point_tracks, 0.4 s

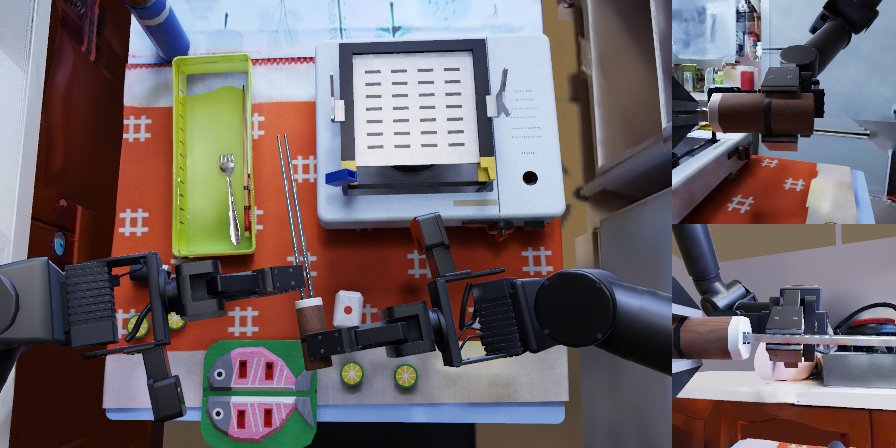R -17 134 630, -98 15 -10, -7 21 98, 30. L -52 62 643, 97 -13 20, -17 24 96, 5. Camera 843, -2 -19 -98
0: (425.0, 326.5, 0.642)
1: (321.2, 344.5, 0.606)
2: (319.3, 344.7, 0.655)
10: (180.6, 295.2, 0.618)
11: (288.6, 280.7, 0.654)
12: (290.6, 277.4, 0.631)

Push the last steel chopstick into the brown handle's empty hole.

0: (426.2, 321.7, 0.642)
1: (321.5, 338.0, 0.621)
2: (320.8, 338.1, 0.641)
10: (180.0, 292.0, 0.619)
11: (288.1, 277.6, 0.653)
12: (289.6, 274.8, 0.634)
